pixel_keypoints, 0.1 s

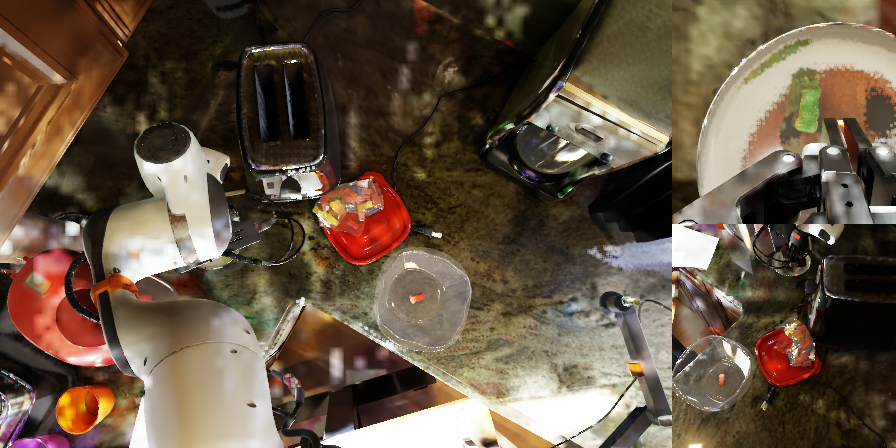R -236 31 958, -5 40 91, -90 38 -22, 7. Camera 996, 0 -14 -99

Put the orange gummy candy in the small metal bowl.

R360486507379524505368530507
